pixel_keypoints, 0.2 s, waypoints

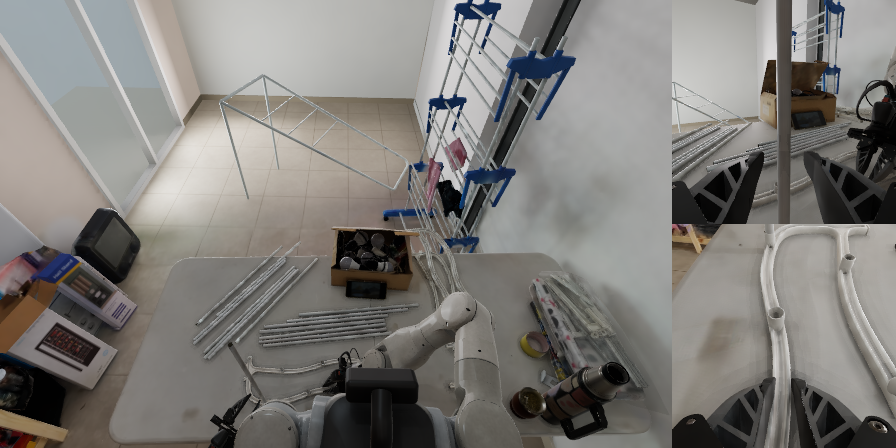R -31 568 1086, -70 54 46, -13 -73 67, 15. L -249 532 944, 49 -64 60, 87 37 -32, 32. Camera 1196, 1 -68 -74

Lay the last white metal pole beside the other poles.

R516729500492750505491741495 L392822507425765507414754505
